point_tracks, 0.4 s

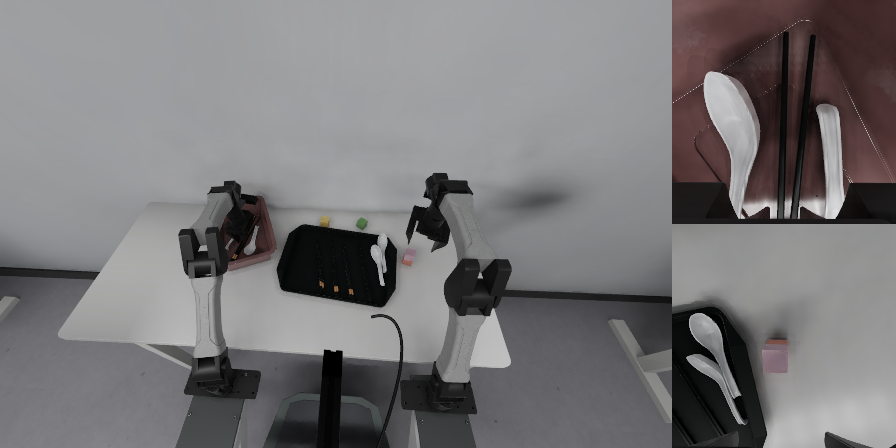R 277 70 866, 1 48 88, 93 31 -18, 74. L -371 68 1041, 1 50 86, 98 16 -10, 25. Camera 883, 2 -62 -78
0: (432.1, 228.5, 0.761)
1: (406.7, 240.9, 0.875)
2: (435.3, 250.4, 0.857)
10: (230.7, 226.0, 0.938)
11: (246.9, 242.2, 1.039)
12: (236.0, 240.3, 1.043)

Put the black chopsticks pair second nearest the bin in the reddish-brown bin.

0: (432.1, 228.6, 0.761)
1: (406.8, 241.0, 0.875)
2: (435.2, 250.5, 0.857)
10: (225.4, 216.0, 0.870)
11: (243.5, 231.6, 0.978)
12: (231.9, 229.5, 0.981)
